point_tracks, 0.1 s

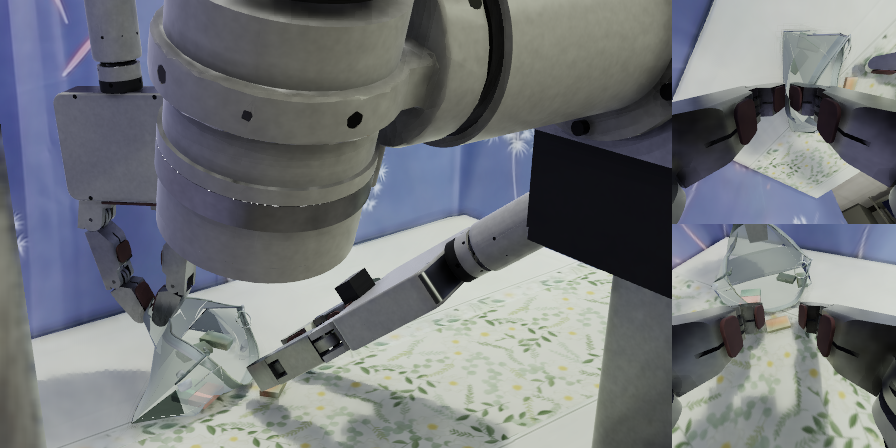R -70 165 1071, -69 45 56, 49 -28 82, 64. L -224 113 1085, 4 93 36, 96 6 -27, 18. Camera 582, 0 -93 -37
0: (348.1, 322.6, 1.003)
1: (258.7, 375.2, 1.036)
2: (296.9, 347.1, 1.106)
10: (141.4, 225.1, 1.042)
11: (167.5, 317.9, 1.080)
12: (139.2, 315.2, 1.090)

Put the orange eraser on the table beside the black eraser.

0: (348.1, 322.7, 1.003)
1: (258.4, 375.5, 1.036)
2: (297.1, 347.0, 1.106)
10: (138.7, 225.1, 1.043)
11: (164.1, 317.9, 1.081)
12: (135.9, 314.9, 1.091)
